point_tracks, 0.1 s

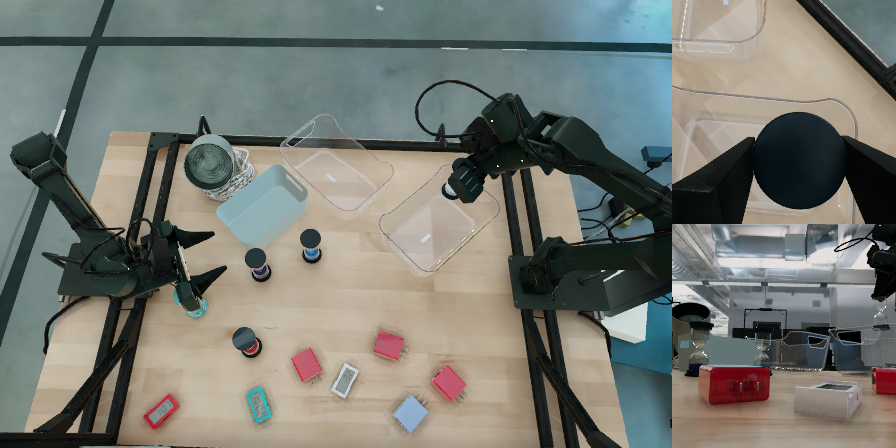R 262 -115 931, -40 5 92, 67 -67 33, 46. L -244 57 912, 91 -34 24, -41 -79 46, 80. Camera 1014, 1 -42 -91
0: (506.3, 157.2, 0.821)
1: (453.9, 178.3, 0.920)
2: (472.2, 158.2, 0.942)
10: (155.4, 274.0, 0.883)
11: (208.0, 232.5, 0.935)
12: (222.4, 272.8, 0.889)

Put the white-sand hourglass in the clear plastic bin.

0: (504.9, 159.3, 0.825)
1: (459.5, 172.8, 0.932)
2: (465.3, 166.6, 0.939)
10: (158.3, 272.1, 0.882)
11: (211.7, 233.0, 0.934)
12: (225.1, 270.0, 0.892)
